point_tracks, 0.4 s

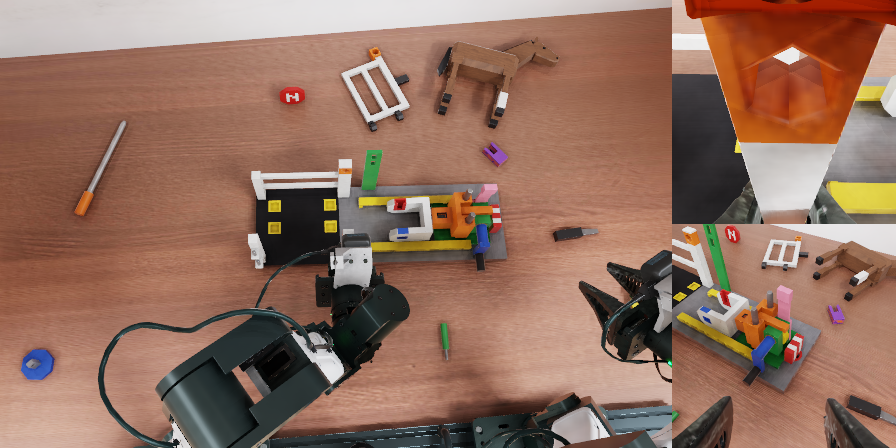R 342 72 714, -48 -57 67, 85 -50 18, 43. L 17 42 894, -4 -71 70, 100 -3 2, 16. Camera 910, 1 -33 -94
0: (686.3, 347.2, 0.633)
1: (583.4, 293.2, 0.708)
2: (620.6, 267.8, 0.719)
10: (351.0, 311.5, 0.810)
11: (358.0, 249.7, 0.895)
12: (335.7, 250.4, 0.894)

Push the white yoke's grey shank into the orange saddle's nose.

0: (686.4, 347.1, 0.633)
1: (583.6, 293.0, 0.708)
2: (620.5, 267.8, 0.719)
10: (315.7, 307.2, 0.814)
11: (312.6, 245.9, 0.897)
12: (300.3, 247.4, 0.895)
